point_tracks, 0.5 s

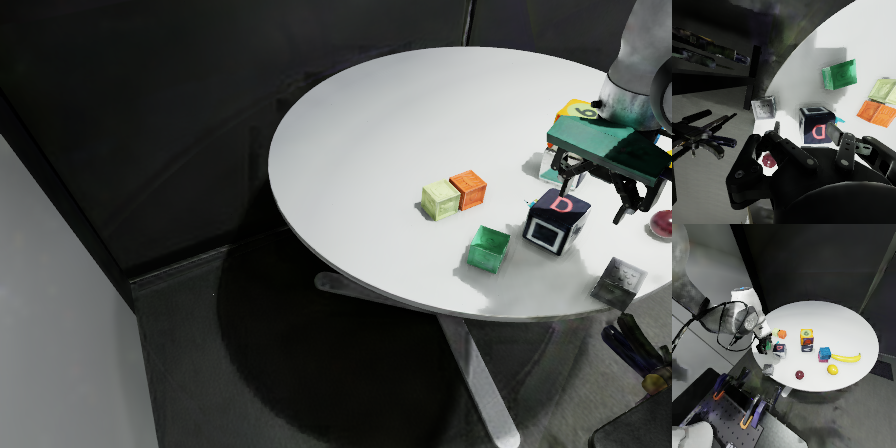R 397 -26 690, 8 70 71, -64 -51 58, 83. Camera 649, -7 -69 -72
0: (618.0, 143.7, 0.606)
1: (623.0, 223.9, 0.661)
2: (559.2, 192.1, 0.720)

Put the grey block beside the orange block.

0: (668.7, 171.9, 0.573)
1: (669.6, 251.0, 0.633)
2: (596.6, 219.0, 0.686)
